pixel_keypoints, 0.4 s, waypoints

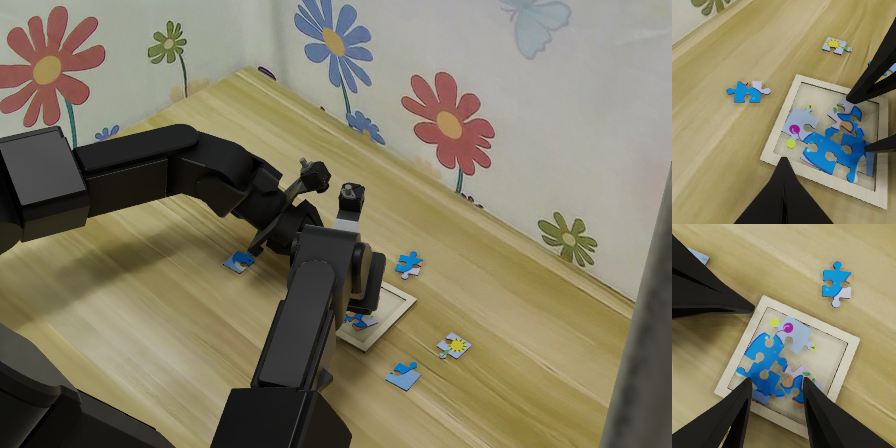R 10 81 1330, 10 28 95, 98 16 -15, 40. L -8 41 1395, 76 61 22, -30 63 -72, 0. Camera 987, 0 -75 -66

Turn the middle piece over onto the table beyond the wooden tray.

R500574499486604499535617499 L420462500
